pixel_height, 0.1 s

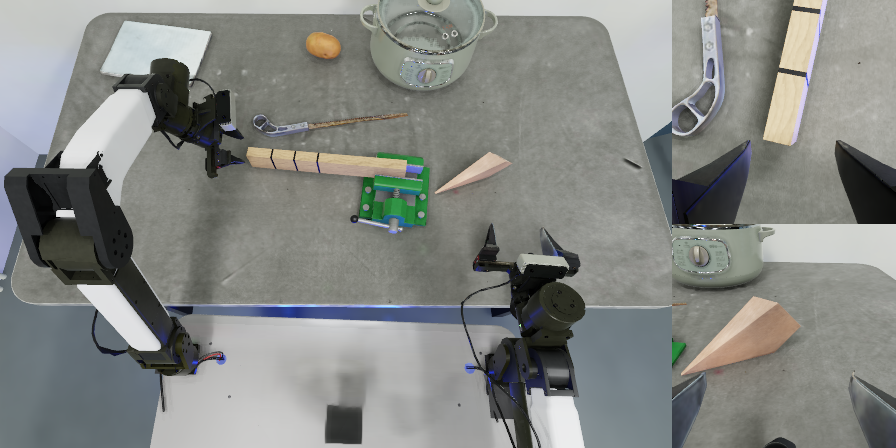R 336 676 235, 8 25 97, 100 0 -8, 88. L -195 697 421, 47 87 15, 9 12 -99, 51. Camera 783, 1 94 35, 100 -1 0

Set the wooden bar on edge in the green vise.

R517232107 L241150080493509504495
